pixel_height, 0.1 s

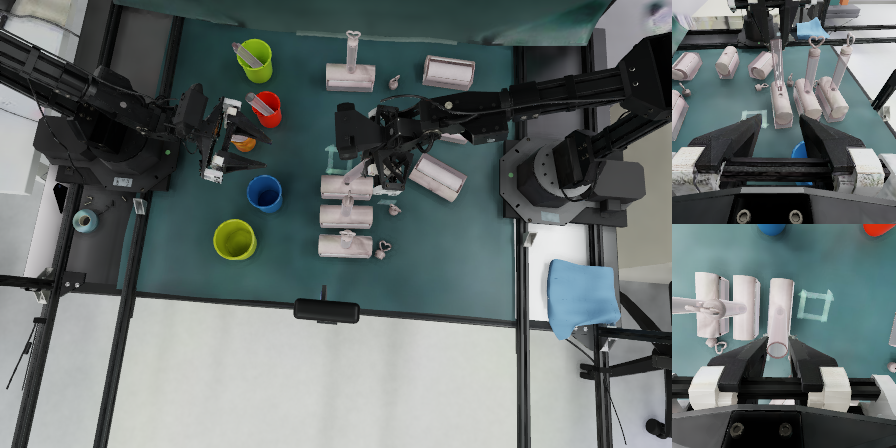R 65 737 263, -37 93 -1, -4 -1 100, 20. L -131 733 287, 94 27 -19, -19 -1 -98, 42. Camera 901, 1 98 20, 100 -1 0

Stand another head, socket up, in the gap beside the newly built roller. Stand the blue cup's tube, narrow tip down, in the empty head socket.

R367166162500500499481 L263152168500500500501
